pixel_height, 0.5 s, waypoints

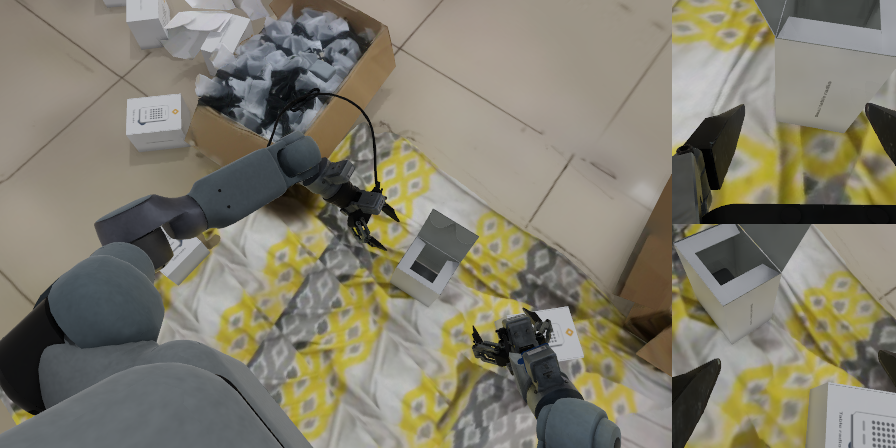R 317 935 160, -5 74 67, 93 -21 30, 101. L 128 1041 370, 70 62 -35, -41 -5 -91, 78. Camera 1181, 0 93 36, 100 0 0

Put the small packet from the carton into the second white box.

R505349254501516509501 L384217180499476509499
